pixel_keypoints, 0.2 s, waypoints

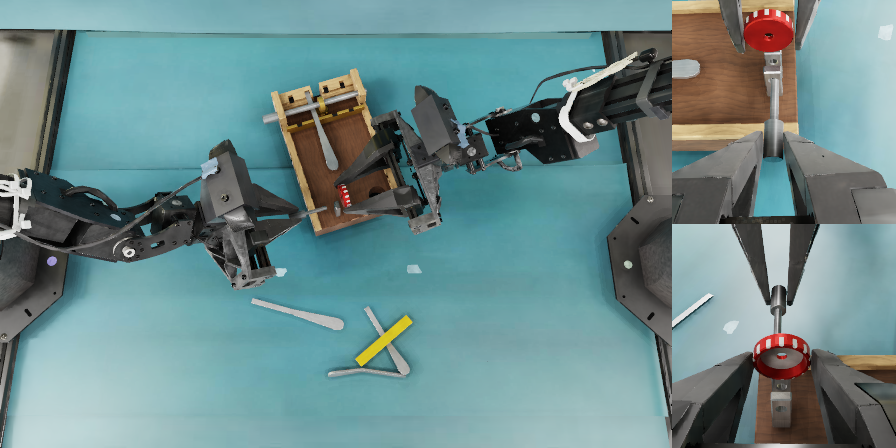R 15 -37 638, -92 36 17, -30 -91 28, 28. L -57 -10 635, 78 -9 63, 32 91 -26, 10. Camera 685, 0 -28 -96

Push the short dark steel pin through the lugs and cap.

R600405500515467506509447494 L371497493463493493458471489
